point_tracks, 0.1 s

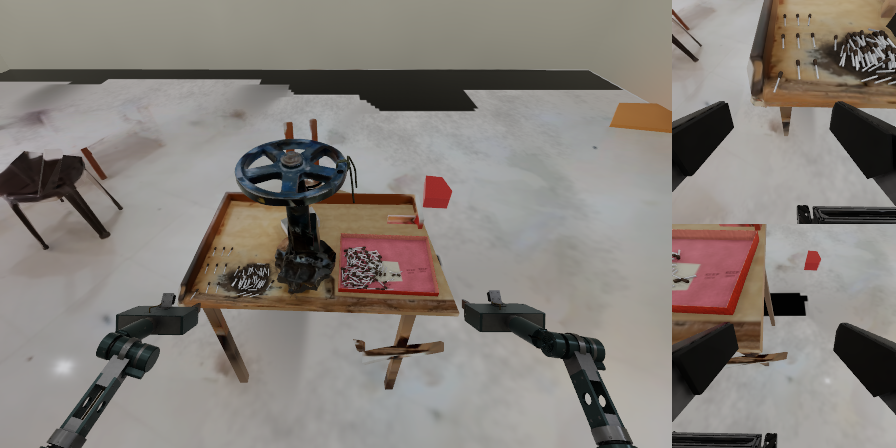R 397 222 878, -2 -1 100, 100 1 2, 80. L -423 230 875, -2 1 100, 100 2 2, 80. Base. Camera 825, 0 -73 -68
0: (504.6, 318.0, 0.758)
1: (462.6, 304.7, 0.877)
2: (498.7, 304.8, 0.879)
10: (157.5, 320.7, 0.755)
11: (199.6, 308.4, 0.876)
12: (162.8, 307.7, 0.874)
base: (0.000, 0.000, 0.000)

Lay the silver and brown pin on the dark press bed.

0: (504.6, 318.1, 0.758)
1: (462.6, 304.7, 0.878)
2: (498.7, 304.8, 0.879)
10: (157.5, 320.7, 0.755)
11: (199.6, 308.4, 0.876)
12: (162.8, 307.8, 0.874)
base: (0.008, -0.006, 0.000)
